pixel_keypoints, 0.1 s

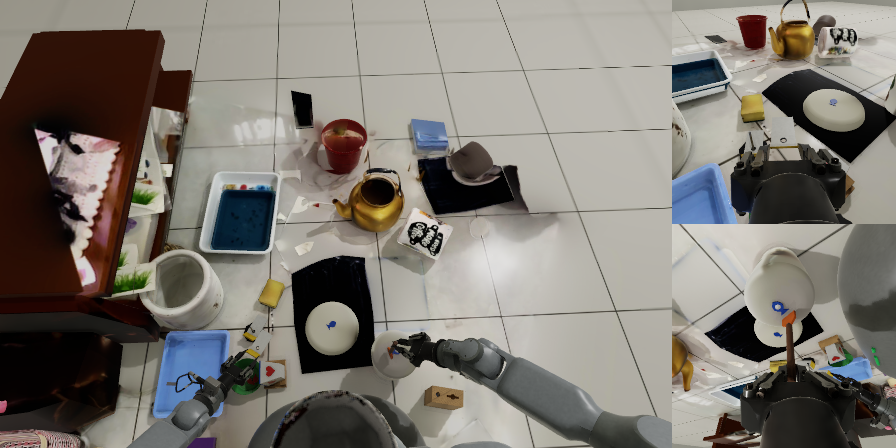R 170 353 1193, -57 11 81, -47 77 -43, 12. L -283 438 1366, 38 -32 87, 88 42 -23, 43. Camera 1542, 0 -48 -88

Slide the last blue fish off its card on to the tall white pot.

R588688500559675498557684502 L393730504422702505408690503
